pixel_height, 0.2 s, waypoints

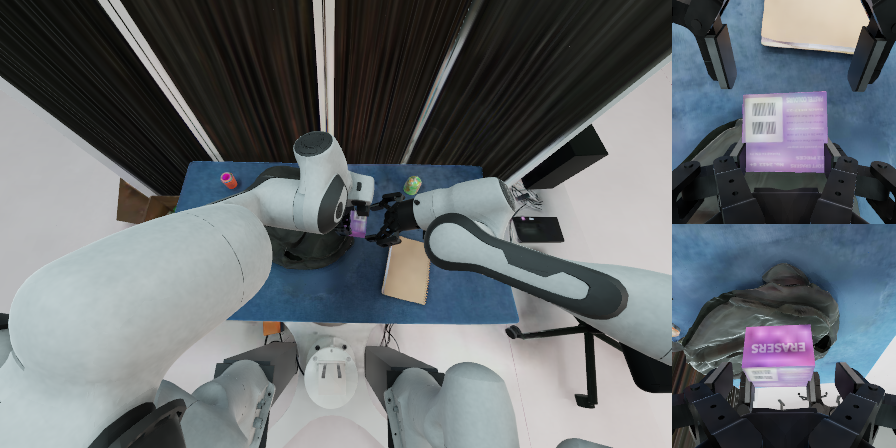R 106 653 258, -68 73 11, -18 -2 -98, 85. L 49 670 272, 25 97 -5, -16 -1 -99, 58. Camera 848, 1 93 36, 100 -1 0

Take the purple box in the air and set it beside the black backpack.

R367224178502498497501 L350221178500500500460
